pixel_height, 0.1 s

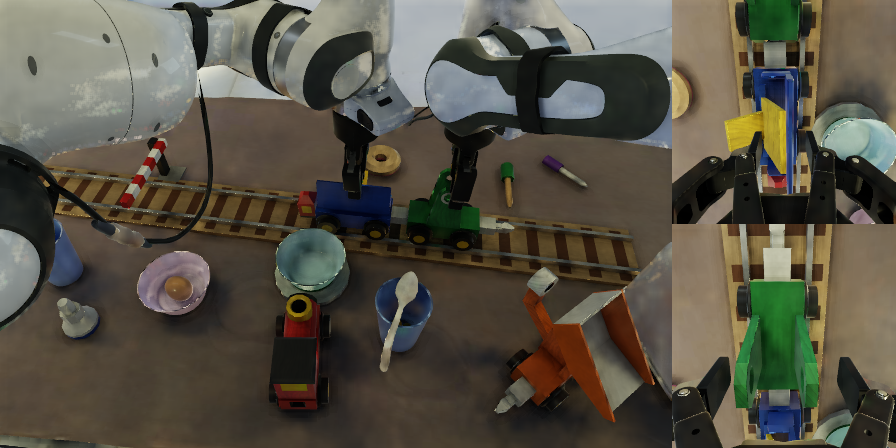R 182 570 537, -2 100 -2, -18 -2 -98, 78. L 20 578 561, -1 100 -2, -18 -2 -98, 45. Camera 705, -2 77 63, 100 3 0

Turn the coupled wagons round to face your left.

R451192124501500498501 L356186122502498499499
